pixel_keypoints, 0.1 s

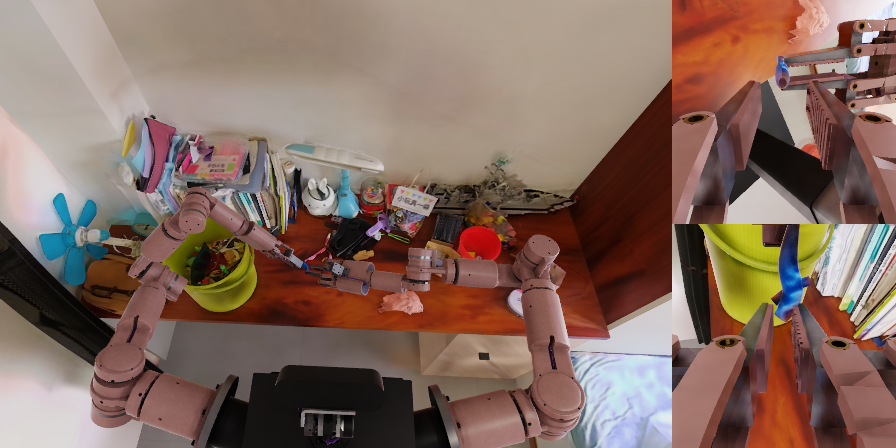R -70 136 1139, -83 -5 56, 32 -86 40, 12. L -120 108 1106, 62 51 59, 70 -1 -72, 29. Camera 1301, 0 -53 -85

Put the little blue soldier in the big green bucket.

R510577500475575502478564499 L434530517470561514458559518
